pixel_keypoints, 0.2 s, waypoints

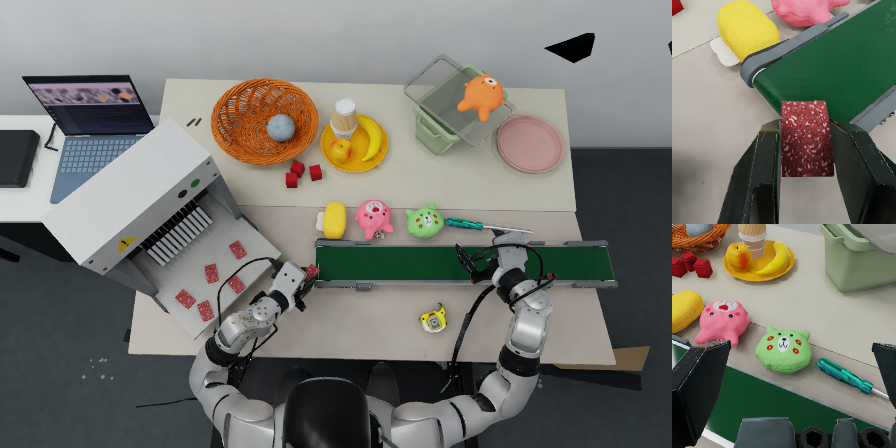R 289 34 852, -34 -63 70, 93 -35 14, 82. L -62 114 949, 54 -43 73, 78 57 -24, 25. Camera 1034, 0 -36 -93

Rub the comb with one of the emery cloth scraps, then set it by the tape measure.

R678589500619538499662512500 L449623513489588509483578503
